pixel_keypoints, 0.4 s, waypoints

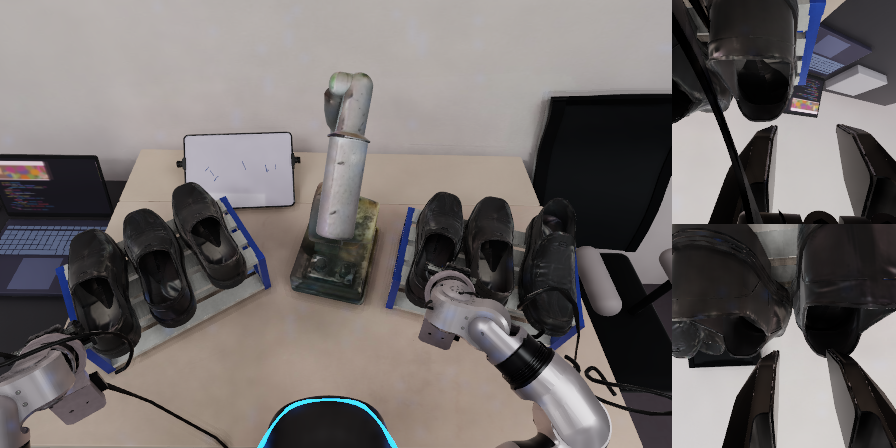R 202 86 688, 31 -12 94, -92 -29 27, 26. L -398 162 586, -46 -6 89, -82 41 -40, 34. Camera 837, 2 -61 -79

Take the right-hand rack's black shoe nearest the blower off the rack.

R613597540631577533602564534 L214713500206682498250651501
